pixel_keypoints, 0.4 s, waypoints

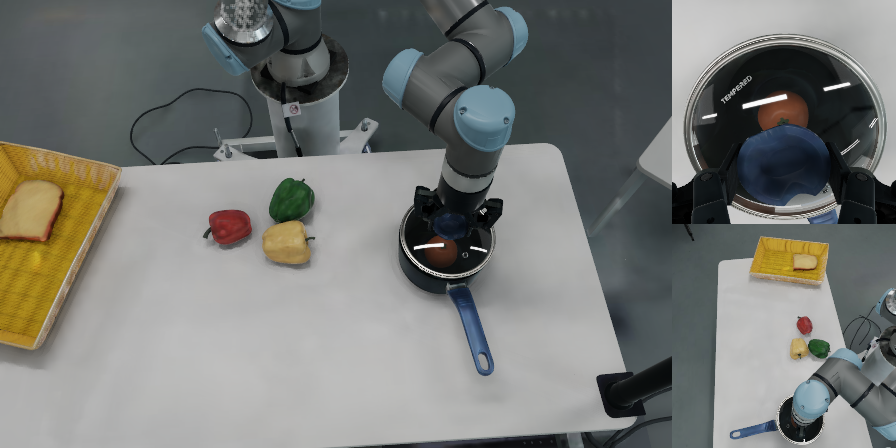R 199 5 975, 2 47 88, 98 18 -12, 63. Camera 994, -2 -47 -88

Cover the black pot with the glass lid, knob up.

R623455509581500510641515507
